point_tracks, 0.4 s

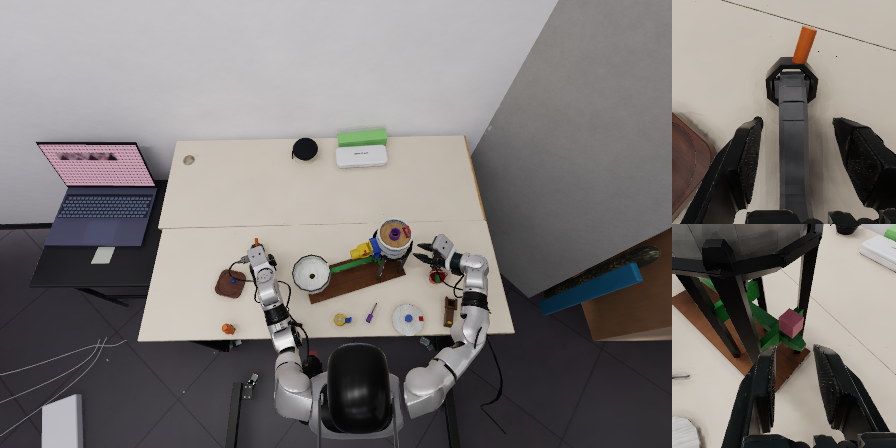R 252 81 1027, -77 -21 60, 51 -78 37, 28. L -252 119 1133, -31 -35 88, 91 -37 18, 52. Camera 1116, -1 -44 -90
0: (457.3, 261.6, 0.954)
1: (415.2, 257.0, 1.018)
2: (421.8, 244.2, 1.036)
10: (265.9, 276.6, 1.027)
11: (271.4, 255.3, 1.140)
12: (251.2, 263.5, 1.127)

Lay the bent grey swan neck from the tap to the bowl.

10: (264.1, 274.3, 1.041)
11: (269.8, 253.3, 1.153)
12: (249.7, 261.6, 1.141)
